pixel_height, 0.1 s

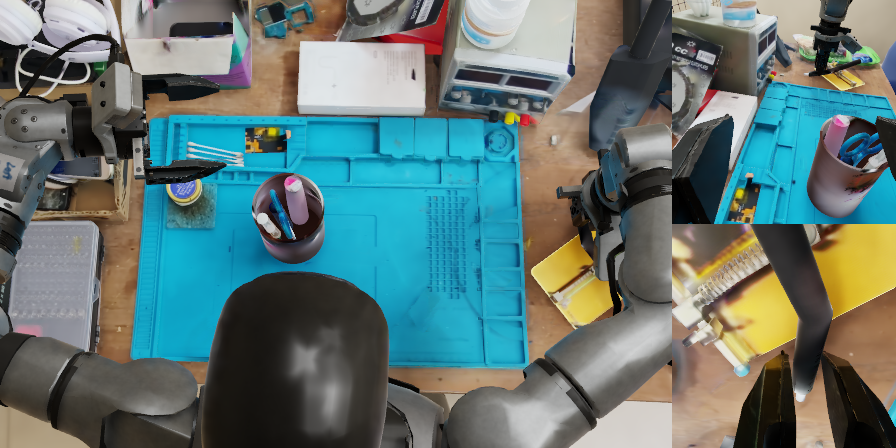R 294 935 257, 1 100 2, -100 1 -8, 17. L -124 765 304, 98 16 11, 12 -7 -99, 80. Camera 955, 0 97 26, 100 0 0

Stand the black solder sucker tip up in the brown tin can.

R584216019501500501483 L212126189500500500501
